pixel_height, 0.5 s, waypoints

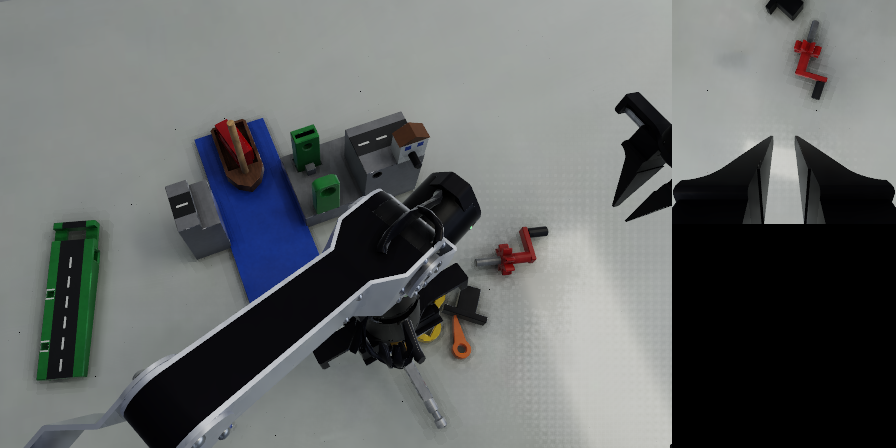R 322 513 259, -21 96 -19, -40 9 91, 19. L 66 580 126, 16 98 -10, -87 9 -48, 18. Camera 636, 0 91 42, 100 0 0

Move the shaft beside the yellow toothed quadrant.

R628206124501500500501 L403346064508543504482
